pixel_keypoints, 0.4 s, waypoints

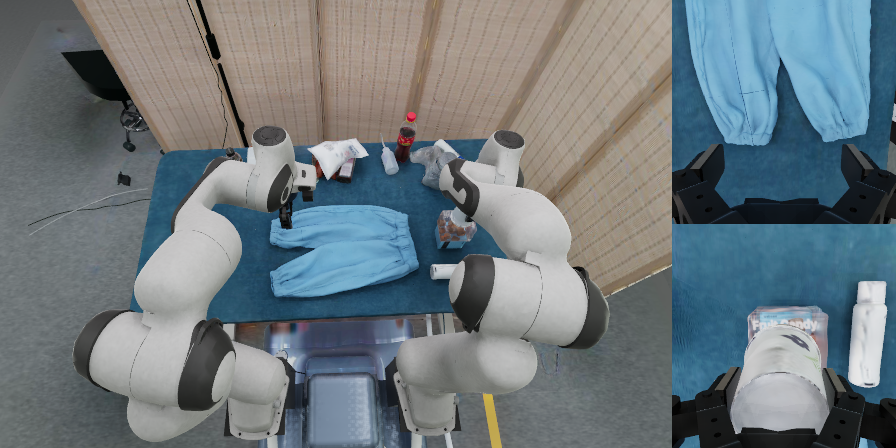R 406 -47 1149, 2 46 89, 1 89 -46, 59. L -134 -33 1065, 1 47 89, 3 88 -47, 85. Camera 1216, -1 -46 -89

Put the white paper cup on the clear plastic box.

R642450502626462504632499500 L448449500453509498454458502
